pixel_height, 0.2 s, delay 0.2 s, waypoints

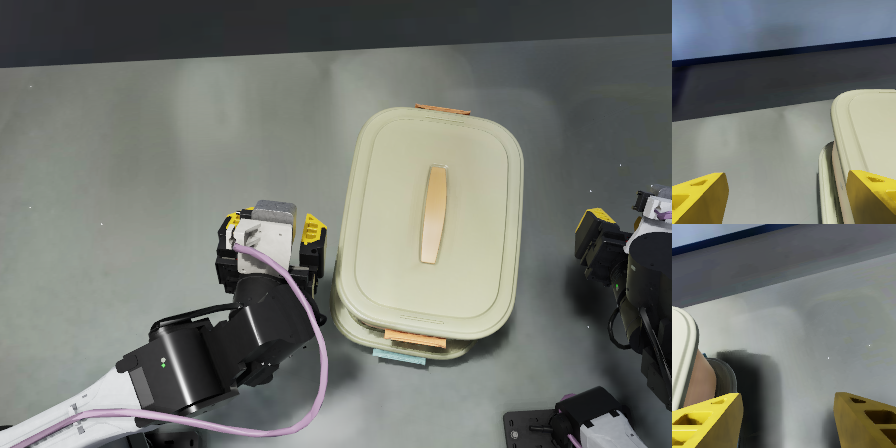R 347 783 269, 11 52 84, 98 8 -18, 48. L -64 731 253, 13 32 94, 99 -2 -13, 60. Camera 1118, 0 95 32, 100 0 0

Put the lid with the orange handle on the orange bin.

R620222335500499500501 L278225375497503505501
